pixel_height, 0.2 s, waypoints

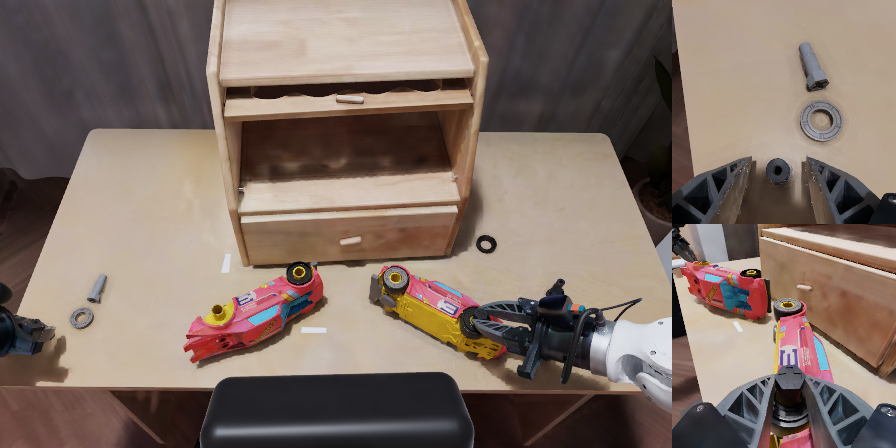R 233 730 346, -77 45 45, 50 1 86, 20. L -492 815 366, 18 85 50, 94 0 -34, 37. Camera 853, 1 81 58, 100 -1 0

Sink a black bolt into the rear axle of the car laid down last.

R485321118500500500480 L039329038500500500499
